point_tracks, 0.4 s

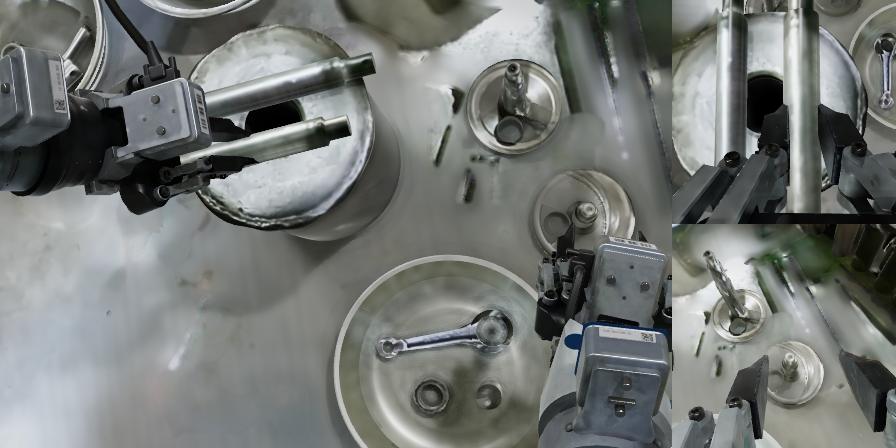R 209 10 664, 25 -56 79, 97 13 -22, 49. L -67 -57 659, 65 -3 76, 20 97 -13, 17. Camera 880, -21 -9 -97
0: (604.5, 340.5, 0.569)
1: (560.1, 231.4, 0.672)
2: (651.7, 243.1, 0.657)
10: (116.9, 144.3, 0.568)
11: (253.4, 173.2, 0.657)
12: (244.2, 126.8, 0.662)

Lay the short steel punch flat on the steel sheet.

0: (603.6, 338.3, 0.569)
1: (558.0, 229.0, 0.671)
2: (651.9, 241.2, 0.656)
10: (109.6, 159.3, 0.567)
11: (245.5, 174.4, 0.656)
12: (240.4, 149.5, 0.659)
